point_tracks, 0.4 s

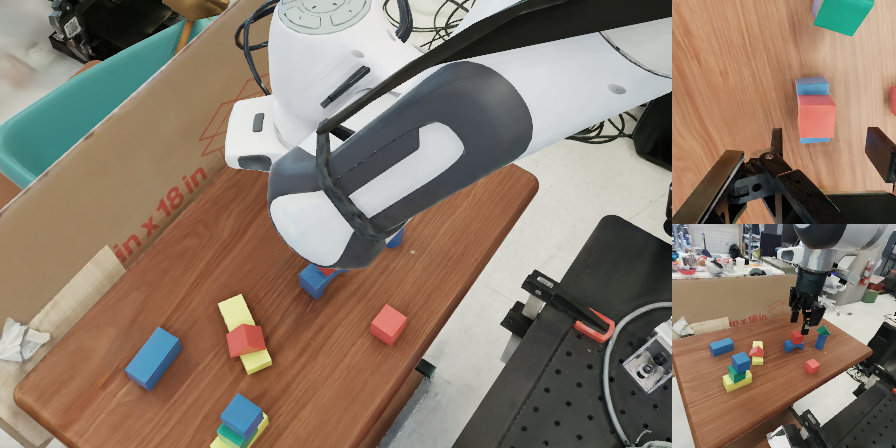R -11 17 859, -1 51 86, 67 64 -38, 64. Camera 836, 0 -51 -86
0: (325.8, 177.7, 0.756)
1: (301.3, 215.0, 0.875)
2: (351.8, 264.6, 0.843)

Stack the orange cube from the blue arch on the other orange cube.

0: (327.0, 174.3, 0.758)
1: (303.6, 212.3, 0.877)
2: (353.4, 261.4, 0.845)
